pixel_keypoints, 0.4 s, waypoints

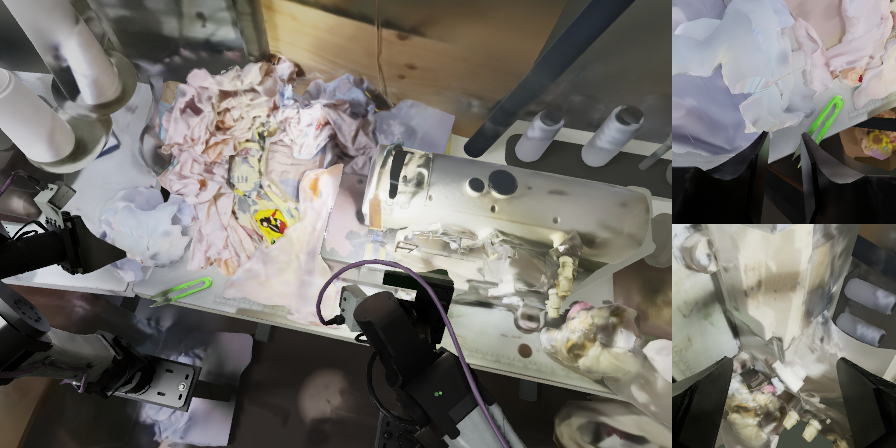R 157 119 717, 17 -41 90, 13 -90 -43, 86. L -413 50 824, 65 -24 72, 76 14 -63, 26. Camera 867, 0 -40 -91

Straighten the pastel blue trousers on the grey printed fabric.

R598681500589650501603565499 L203578499279542501266538504
